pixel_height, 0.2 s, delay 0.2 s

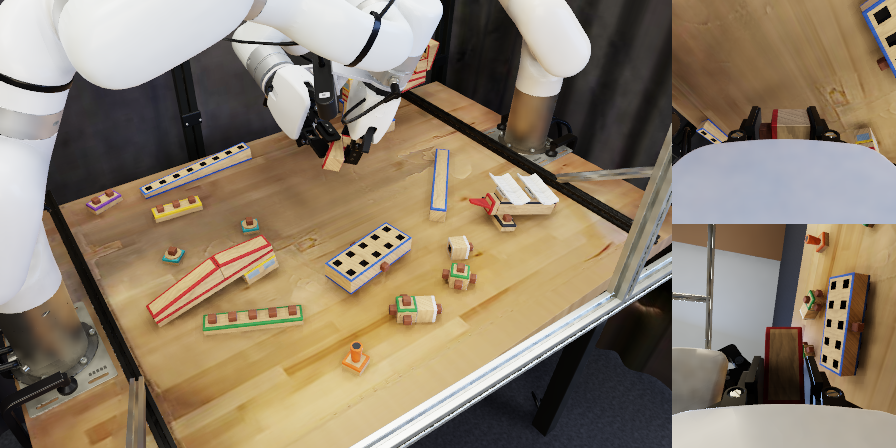R -14 516 844, 53 34 -78, -31 93 19, 31. L 26 532 855, -31 93 18, 7 21 -97, 43. Camera 700, 0 64 77, 100 0 0

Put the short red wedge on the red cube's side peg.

R329145183500499499469 L350151164499498499519
